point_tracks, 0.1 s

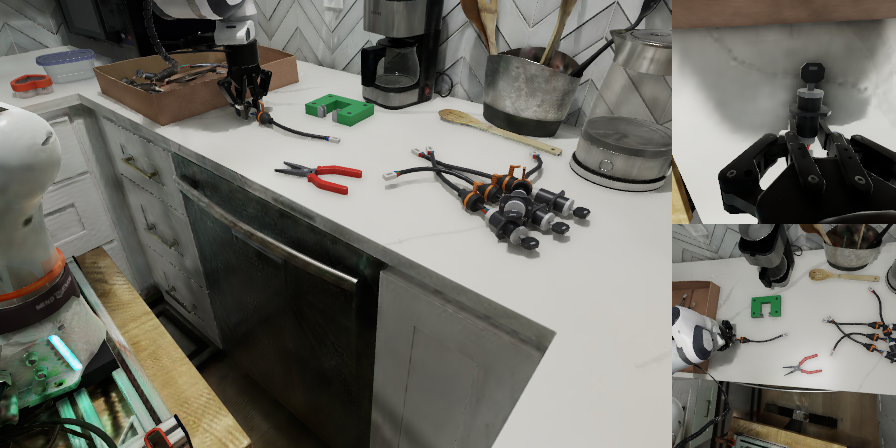R -208 -272 1035, 2 82 58, 73 -41 55, 27. Camera 392, -2 -81 -58
0: (243.2, 60.9, 0.966)
1: (242.0, 114.7, 1.022)
2: (258.4, 109.6, 1.048)

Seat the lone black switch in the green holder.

0: (242.3, 59.8, 0.963)
1: (246.0, 112.3, 1.027)
2: (253.0, 110.1, 1.038)
